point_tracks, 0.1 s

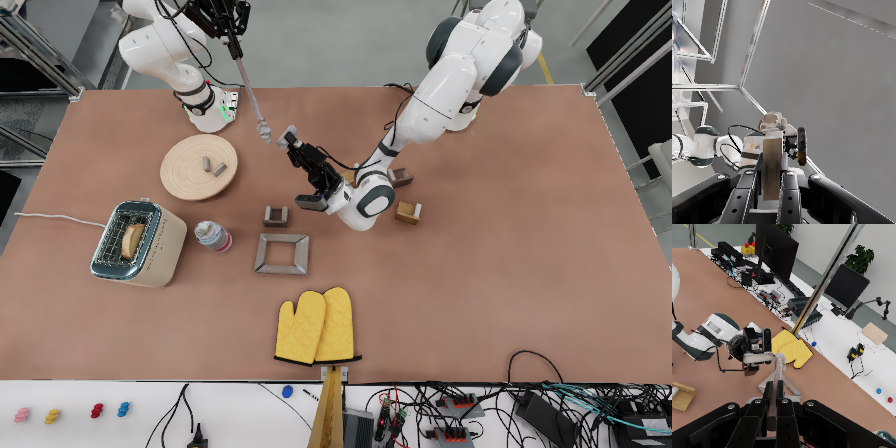R -205 -353 542, 32 89 32, -72 44 -53, 8. L -116 -207 639, -59 -58 -57, 63 12 -77, 18. Camera 931, -1 -35 -94
0: (208.3, -17.5, 0.504)
1: (242.1, 51.1, 0.549)
2: (229.5, 52.4, 0.534)
10: (319.1, 172.5, 0.707)
11: (292.1, 137.3, 0.625)
12: (284.5, 139.3, 0.654)

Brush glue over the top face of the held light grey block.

0: (210.7, -16.6, 0.507)
1: (242.2, 51.6, 0.549)
2: (233.3, 52.5, 0.539)
10: (319.1, 172.5, 0.707)
11: (290.3, 137.7, 0.631)
12: (286.2, 138.9, 0.647)
